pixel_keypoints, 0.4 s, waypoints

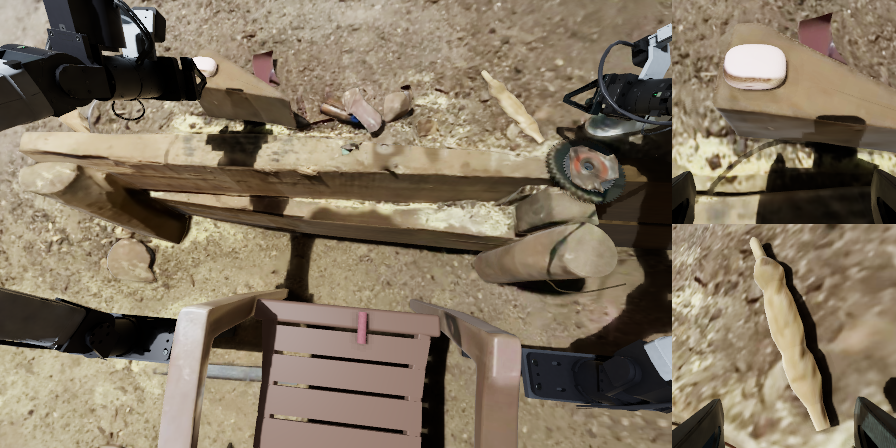R 511 -258 554, -30 -37 88, 95 0 32, 64. L -309 -287 527, 8 -48 88, 100 7 -6, 87. Camera 564, -4 -35 -94

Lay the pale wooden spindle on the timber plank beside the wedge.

R764287607690323627724303587 L300284499372285499318282500
